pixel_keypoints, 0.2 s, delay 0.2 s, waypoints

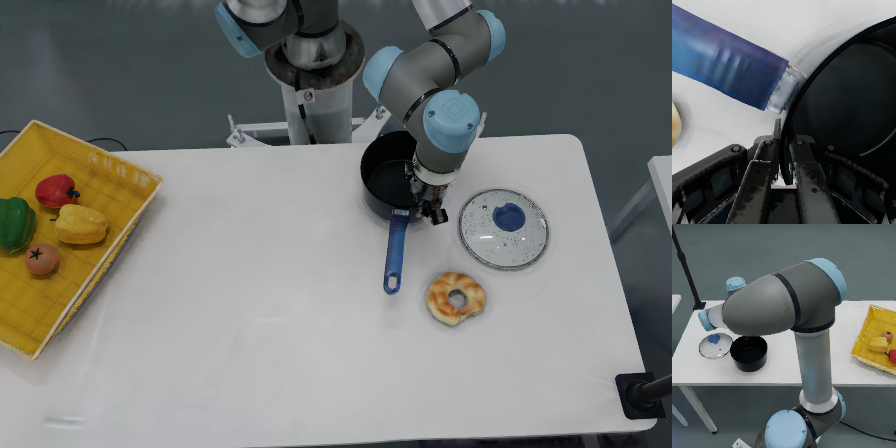R 158 -27 1055, 0 40 92, -32 -87 37, 6. Camera 1000, -1 -45 -89

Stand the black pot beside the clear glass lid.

R594436503590500496578460508
